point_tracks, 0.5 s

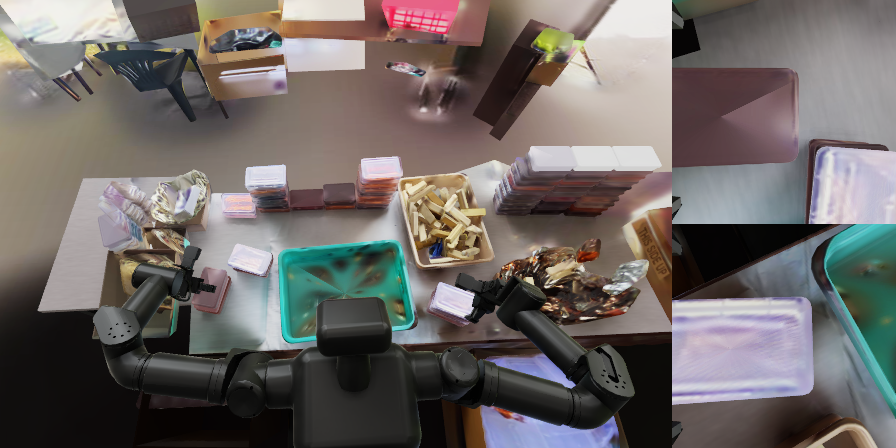R 475 284 1222, -17 37 91, 41 -82 41, 107. L -509 238 1299, 4 27 96, 98 17 -9, 107. Camera 1436, -1 -46 -89
0: (489.0, 297.8, 1.112)
1: (465.0, 320.4, 1.196)
2: (473.8, 288.0, 1.248)
10: (186.9, 283.6, 1.184)
11: (217.4, 290.1, 1.293)
12: (185.8, 283.8, 1.305)

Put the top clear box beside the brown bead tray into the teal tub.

0: (489.0, 297.8, 1.113)
1: (465.0, 320.4, 1.196)
2: (473.7, 288.0, 1.248)
10: (191.3, 282.8, 1.210)
11: (220.9, 289.0, 1.320)
12: (189.8, 283.4, 1.331)
